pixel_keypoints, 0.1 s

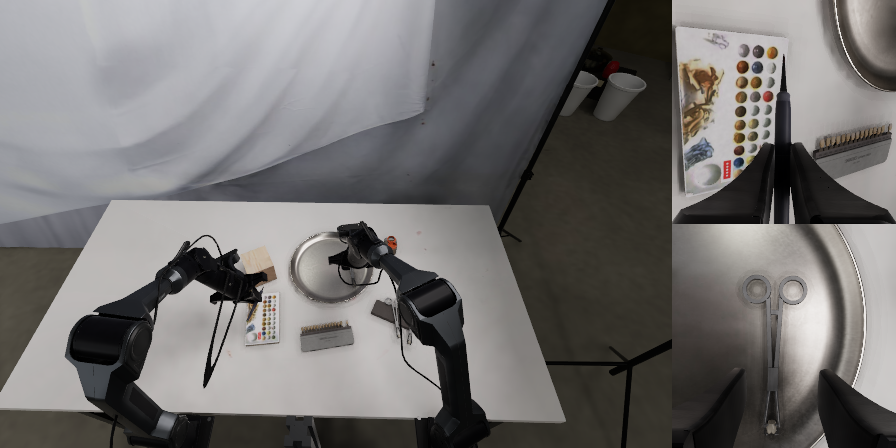R 58 119 1045, -3 36 93, 99 -9 7, 41. L -215 196 930, 44 50 74, 88 -41 -25, 9. Camera 956, 0 -63 -78

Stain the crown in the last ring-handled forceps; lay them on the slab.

R521540499505559498528555500 L390584500423608501417611499
